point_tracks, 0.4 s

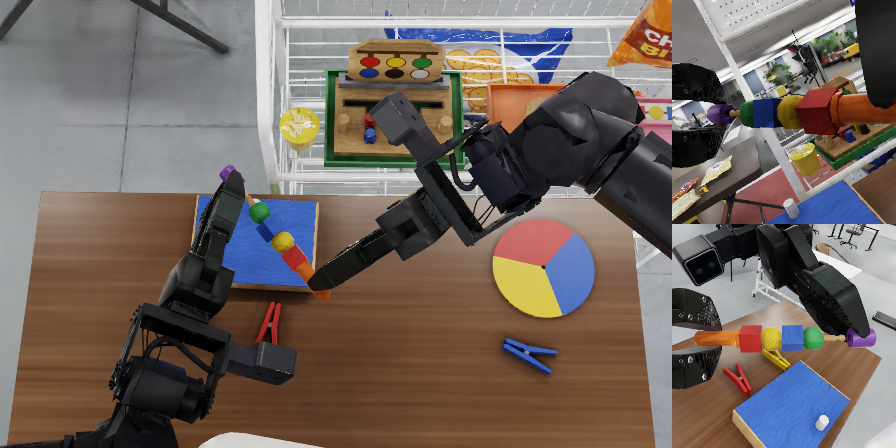R -18 64 909, -73 48 49, 40 -28 87, 16. L -123 -47 914, 20 -83 52, -48 39 79, 20. Camera 1070, 0 -31 -95
0: (400.2, 230.7, 0.850)
1: (313.7, 284.8, 0.893)
2: (326.6, 274.3, 0.924)
10: (201.0, 272.6, 0.851)
11: (224.2, 191.0, 0.929)
12: (236.8, 176.4, 0.898)

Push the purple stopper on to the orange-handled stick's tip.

0: (400.1, 230.8, 0.850)
1: (316.6, 282.6, 0.900)
2: (323.8, 276.7, 0.918)
10: (208.5, 281.7, 0.851)
11: (233.9, 195.9, 0.922)
12: (240.3, 188.6, 0.906)
